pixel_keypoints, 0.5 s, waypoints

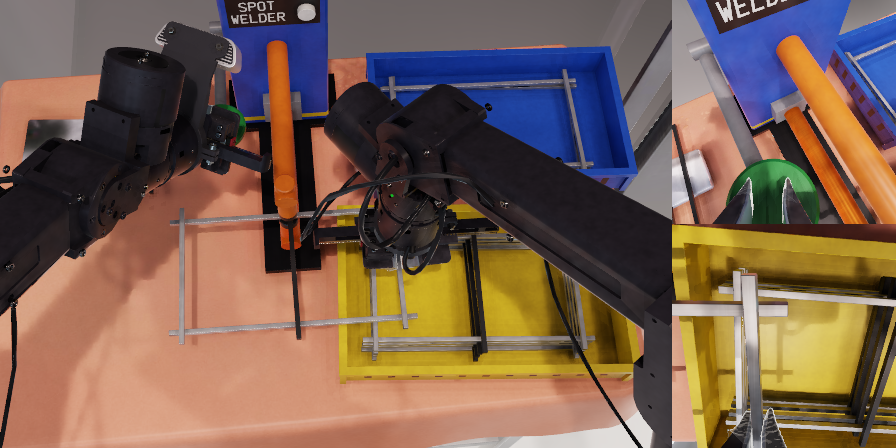R 64 40 819, -1 42 91, 100 -6 4, 5. L -120 -104 807, 28 -33 90, 93 34 -16, 16. Camera 868, 1 -41 -91

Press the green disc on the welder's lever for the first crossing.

R574481500552559500573558500 L320374472393344478364328477
